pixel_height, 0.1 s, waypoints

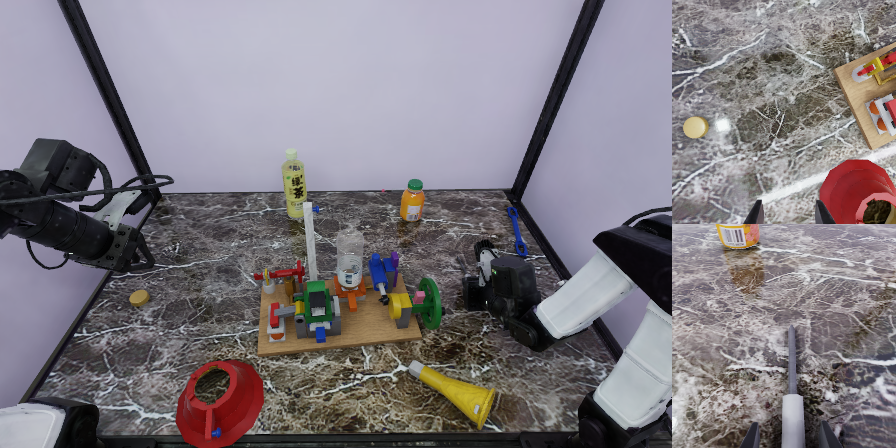R 309 630 523, -6 51 86, 100 0 7, 33. L -339 429 408, 22 88 42, 95 -9 -30, 30. Camera 653, -1 65 76, 100 1 0

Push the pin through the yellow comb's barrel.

R474286012496502499501 L141261224500501500501
